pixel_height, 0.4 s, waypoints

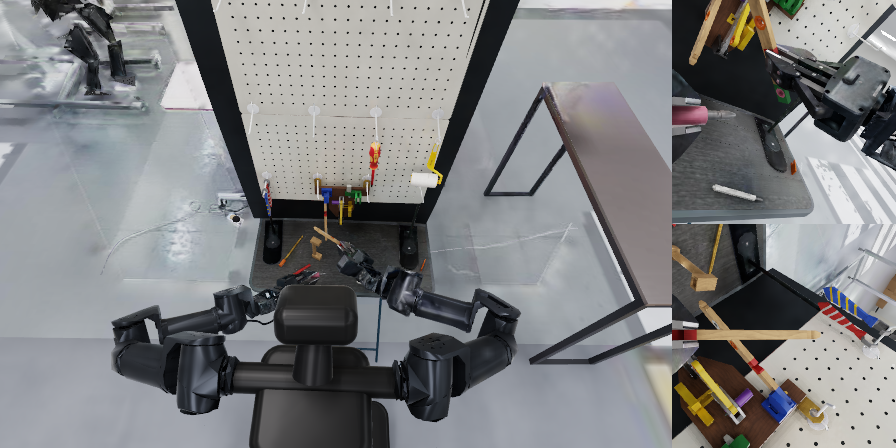R 31 1084 630, -49 28 83, 59 -59 55, 8. L -75 1137 543, 74 30 60, 27 69 -67, 15. Camera 1369, 0 83 55, 100 -1 0

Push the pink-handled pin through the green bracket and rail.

R355235286498464466492 L312277232500500500485
